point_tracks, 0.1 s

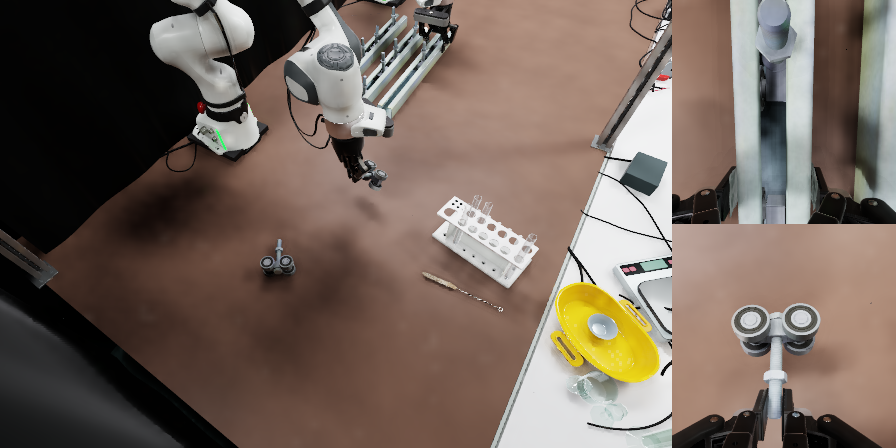R 46 -125 1017, 14 53 84, 56 65 -51, 12. L 370 -659 1482, 7 58 81, -84 -40 36, 57. Camera 870, -7 -58 -81
0: (348.6, 142.5, 0.916)
1: (350.4, 171.6, 1.025)
2: (357.7, 179.1, 1.009)
10: (439.6, 15.3, 1.384)
11: (425.5, 45.2, 1.495)
12: (444.6, 50.2, 1.468)

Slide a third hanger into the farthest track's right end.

0: (367.3, 138.7, 0.911)
1: (366.1, 171.2, 1.014)
2: (370.3, 176.1, 1.004)
10: (439.6, 15.3, 1.384)
11: (428.7, 46.1, 1.491)
12: (441.2, 49.3, 1.473)
